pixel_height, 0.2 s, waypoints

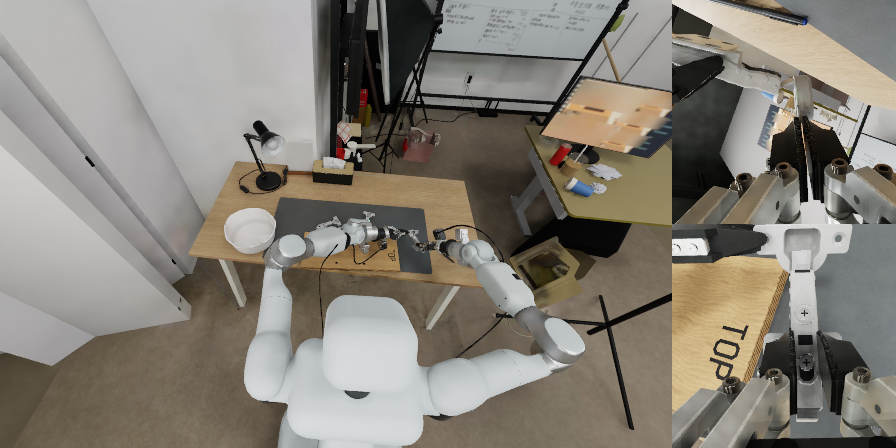R 397 1061 722, -42 71 56, 91 31 30, 16. L 350 1041 778, 90 31 30, -41 41 81, 2. Camera 1162, 2 79 62, 100 -2 0

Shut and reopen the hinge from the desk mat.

R419245101500500500484 L408233120520507507498
